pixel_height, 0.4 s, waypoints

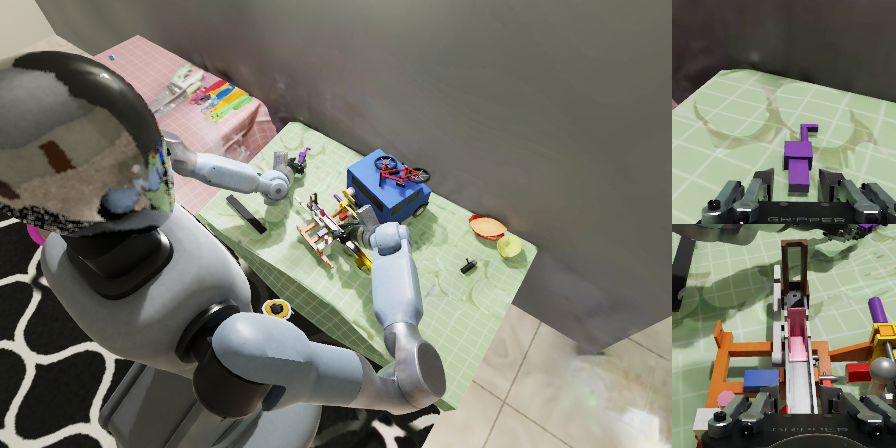R 1 1055 668, -47 69 55, 79 5 62, 33. L -132 1109 1009, 20 51 83, 97 -2 -23, 37. Camera 1122, 0 84 55, 100 0 0

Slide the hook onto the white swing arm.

R335229067500500500501 L300160013500500501463
